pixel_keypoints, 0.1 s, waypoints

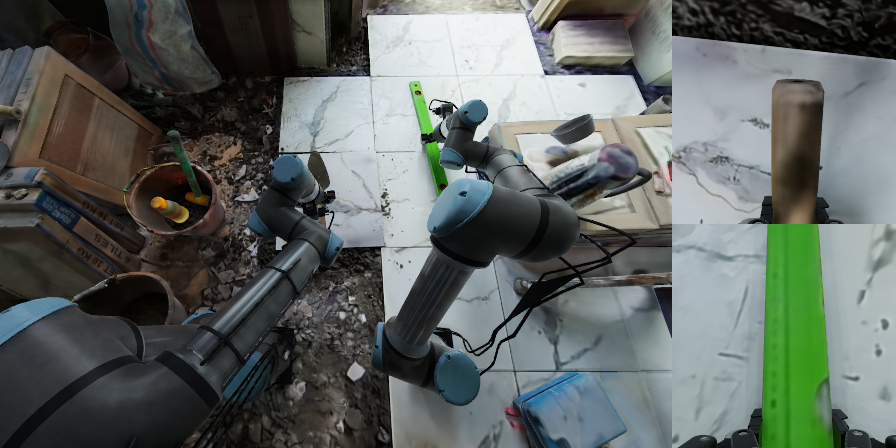R 392 -341 1010, -3 -6 100, 99 -11 2, 48. L -56 -65 830, 15 17 97, -98 18 12, 29. Camera 884, -1 -28 -96

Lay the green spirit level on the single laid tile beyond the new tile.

R607365500590379501596378500 L479463572485477560490475564
